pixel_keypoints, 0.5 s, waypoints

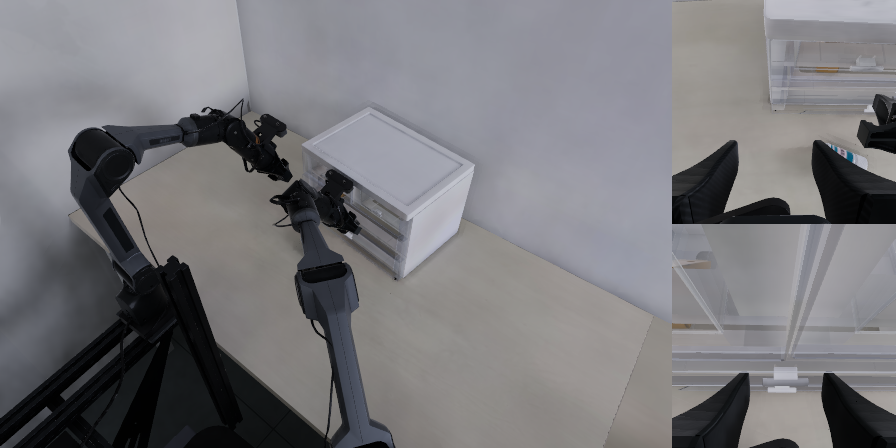R 27 -12 1184, 49 20 85, 69 51 -52, 49. L -138 -130 1164, 39 31 87, 69 52 -50, 51. Camera 951, 0 -69 -72

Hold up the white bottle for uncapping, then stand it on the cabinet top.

R486480444501485451524509446 L428402506456455503446421506
